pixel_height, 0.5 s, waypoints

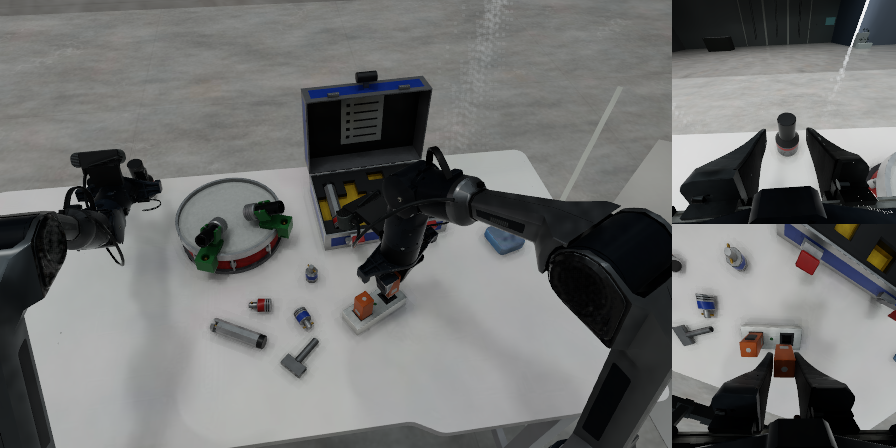R 102 634 428, -3 100 2, 81 1 59, 24. L -393 631 660, -16 34 93, 99 0 17, 50. Camera 723, 1 76 65, 100 -2 0

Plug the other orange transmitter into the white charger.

R393278085501501500476 L128176092500500500501
